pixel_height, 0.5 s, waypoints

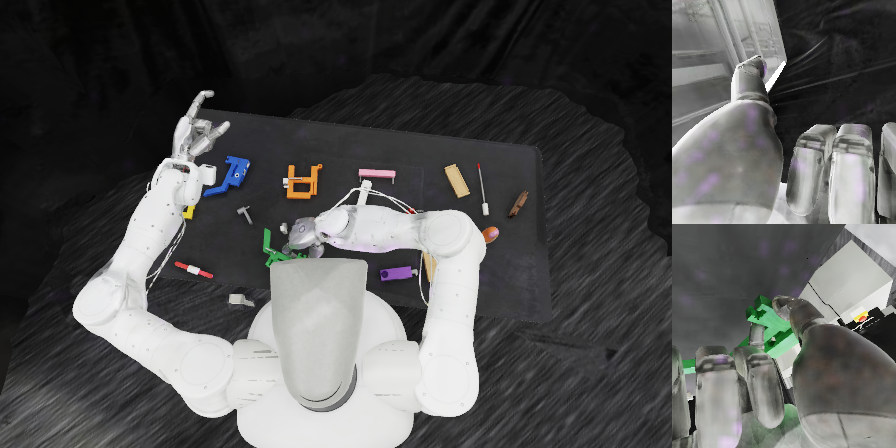R -115 1221 271, -11 95 -28, 89 -3 -46, 21, tips -43 -81 197, -42 -110 198, -24 -78 98, -3 -82 92, 18 -87 80. L -291 910 569, 87 -15 47, -44 17 88, 95, tips -58 42 199, -60 154 197, -25 75 101, -5 78 96, 15 80 86. Camera 1288, -1 96 30, 100 1 0

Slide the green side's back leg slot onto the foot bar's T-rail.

R303256092482508504479t500500500 L233126371501521503489t502506501i502494502
